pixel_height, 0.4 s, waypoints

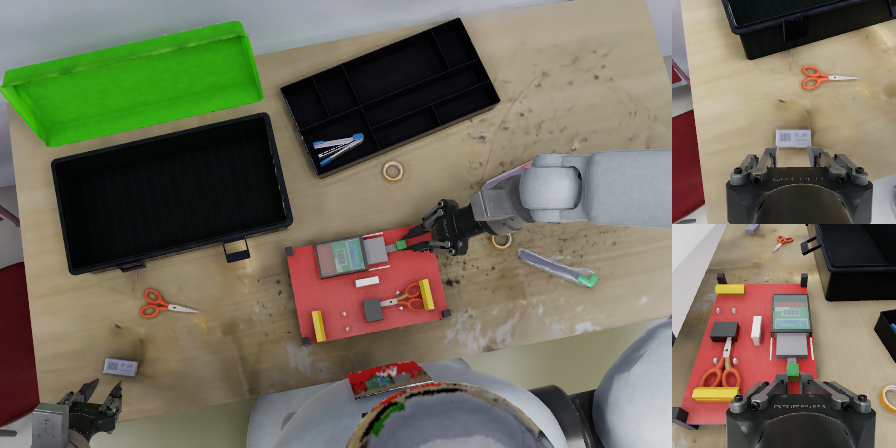R 116 1287 230, -66 74 -13, -19 0 98, 14. L -368 1284 1, 6 87 49, 99 0 -11, 36. Camera 1343, 0 98 20, 100 0 0

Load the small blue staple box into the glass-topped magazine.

R406245053500501499486 L111380052500501500529
